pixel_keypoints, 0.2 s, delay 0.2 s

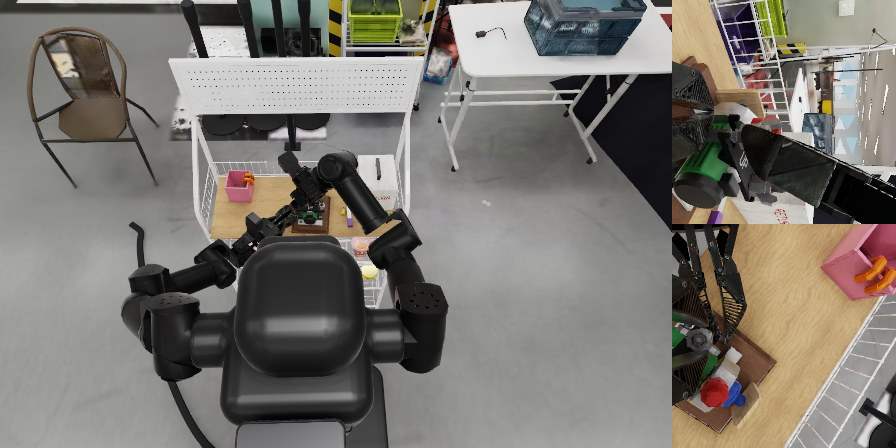R -120 -67 1347, -21 16 96, 79 -55 27, 21. L -138 -54 1404, 64 -58 50, 76 57 -31, 0. Camera 1268, 2 -50 -87

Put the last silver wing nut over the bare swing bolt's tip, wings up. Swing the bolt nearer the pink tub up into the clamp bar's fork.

R465461499461473504467470498 L436507500
